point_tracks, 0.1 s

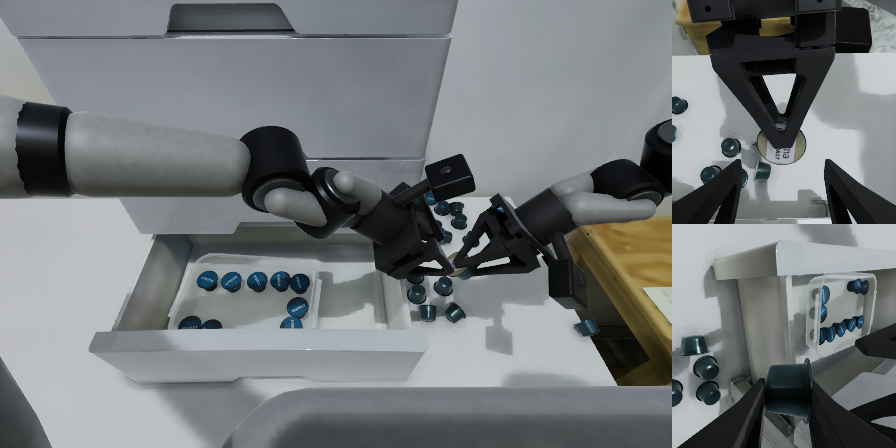R 182 56 458, -66 57 49, -75 -46 -47, 26. L 136 38 438, 79 43 44, 0 72 -70, 53. Base. Camera 589, 0 -70 -72
0: (552.7, 213.6, 0.399)
1: (477.0, 271.3, 0.469)
2: (458.1, 257.9, 0.447)
10: (372.0, 212.5, 0.385)
11: (445.8, 275.4, 0.412)
12: (433.8, 232.4, 0.463)
base: (0.000, 0.000, 0.000)

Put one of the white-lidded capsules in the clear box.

0: (552.8, 213.6, 0.399)
1: (476.6, 271.0, 0.468)
2: (458.8, 258.3, 0.448)
10: (373.1, 213.2, 0.385)
11: (447.0, 276.5, 0.412)
12: (434.8, 232.8, 0.463)
